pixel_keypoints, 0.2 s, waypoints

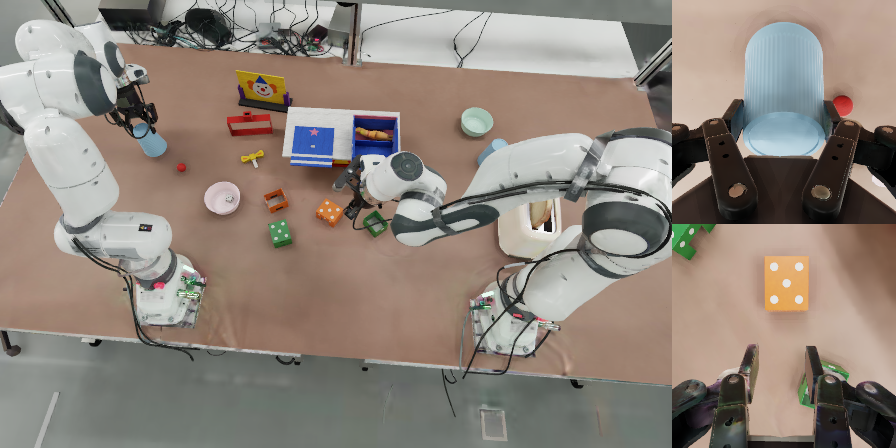R 48 -53 1130, -30 20 93, 56 -75 34, 34. L -658 -314 1294, 7 68 73, 99 -14 4, 60. Camera 1190, 2 -40 -92

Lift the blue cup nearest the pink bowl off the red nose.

R531457500512482501520466499 L294320516315367514304368515
